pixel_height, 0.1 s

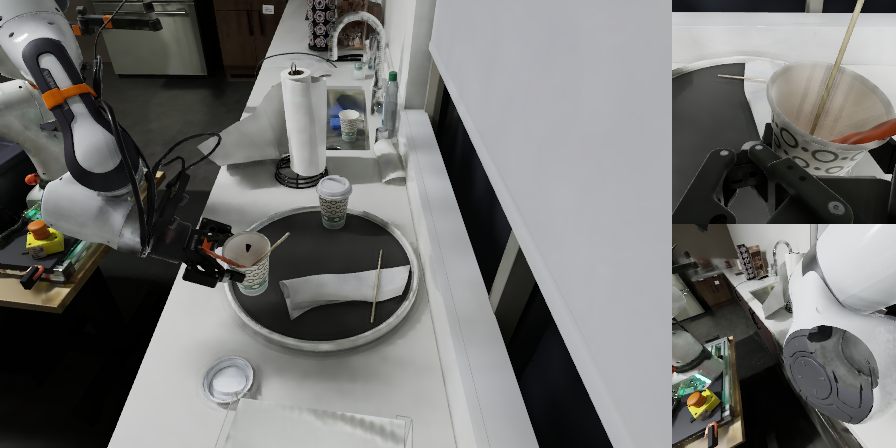R -171 582 581, 90 43 3, 2 3 -100, 77. Camera 755, 0 64 77, 100 0 0

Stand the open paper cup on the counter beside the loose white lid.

R224274171497518501499
